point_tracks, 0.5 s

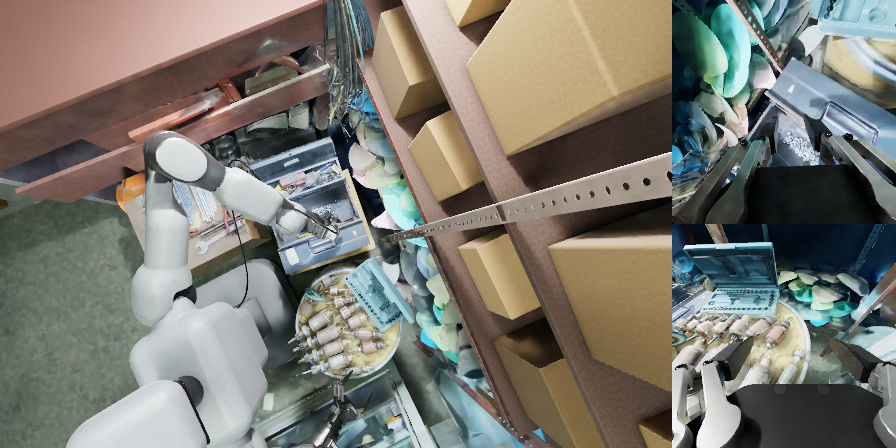R 91 553 1056, 61 -50 62, 65 76 -3, 100. L 4 7 1153, 45 6 89, -47 87 18, 34. Camera 1230, 0 -8 -100
0: (341.5, 411.5, 0.983)
1: (350.7, 368.1, 1.058)
2: (373.1, 394.6, 1.055)
10: (321.6, 223.9, 1.046)
11: (333.8, 231.9, 1.158)
12: (340.5, 219.7, 1.148)

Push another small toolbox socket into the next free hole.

10: (319.2, 206.3, 1.183)
11: (331.8, 213.9, 1.293)
12: (336.9, 201.8, 1.282)
